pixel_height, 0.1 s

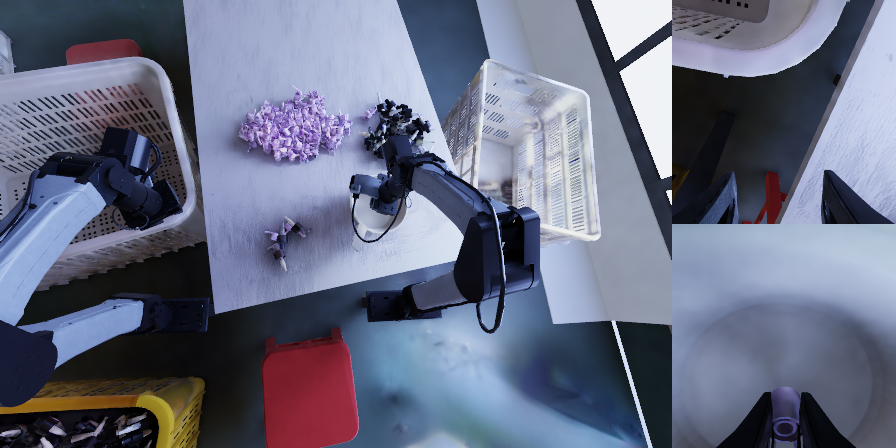R 212 709 264, -13 99 3, 20 0 98, 15. L -305 646 192, 2 100 7, 84 -5 53, 44. Camera 1157, 13 95 27, 99 -14 0

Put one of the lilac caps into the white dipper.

R374204447500500500485 L200225520501495493501
